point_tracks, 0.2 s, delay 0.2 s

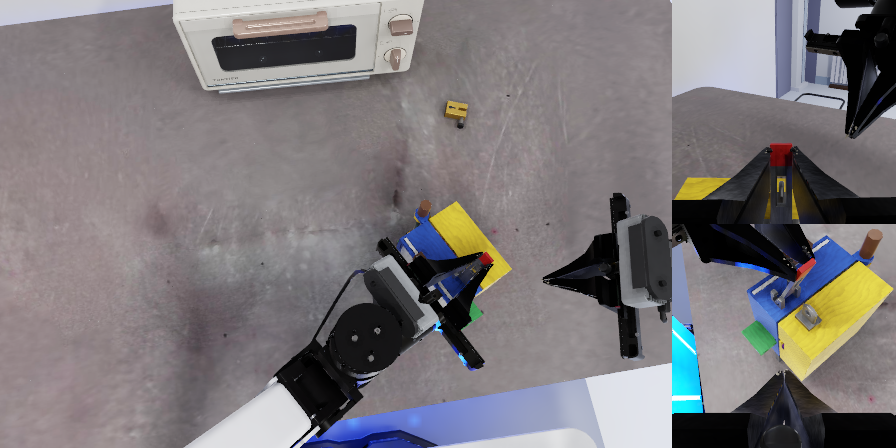R 250 65 577, -66 18 73, 12 -93 34, 0. L 163 47 576, 82 -52 26, 58 77 -29, 13. Camera 764, 0 -34 -94
0: (674.9, 268.9, 0.490)
1: (554.5, 289.3, 0.574)
2: (554.0, 272.4, 0.580)
10: (395.8, 324.8, 0.545)
11: (487.8, 276.9, 0.572)
12: (468.6, 253.9, 0.581)

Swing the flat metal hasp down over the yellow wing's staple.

0: (674.9, 268.8, 0.490)
1: (554.5, 289.3, 0.574)
2: (554.0, 272.4, 0.580)
10: (405.1, 316.8, 0.532)
11: (488.9, 268.8, 0.576)
12: (477.3, 254.8, 0.581)
